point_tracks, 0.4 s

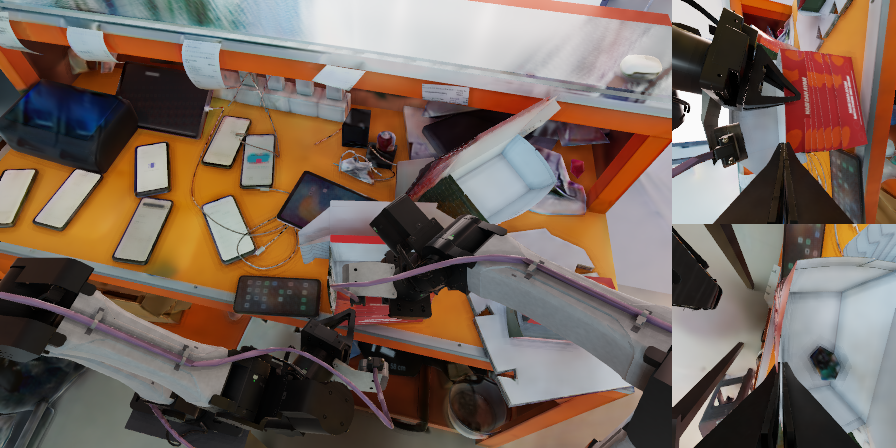R 88 124 719, -25 40 88, -1 -91 41, 2. L 19 146 670, 49 -55 68, -8 75 66, 0. Camera 812, 0 -56 -83
0: (418.3, 277.1, 0.613)
1: (388.9, 303.9, 0.714)
2: (388.1, 291.3, 0.723)
10: (307.3, 377.4, 0.588)
11: (347.7, 320.8, 0.676)
12: (348.9, 313.0, 0.663)

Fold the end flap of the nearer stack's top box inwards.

0: (421.1, 274.4, 0.605)
1: (391.3, 307.7, 0.703)
2: (389.7, 283.1, 0.720)
10: (307.1, 377.2, 0.588)
11: (347.7, 320.8, 0.676)
12: (348.9, 313.0, 0.663)
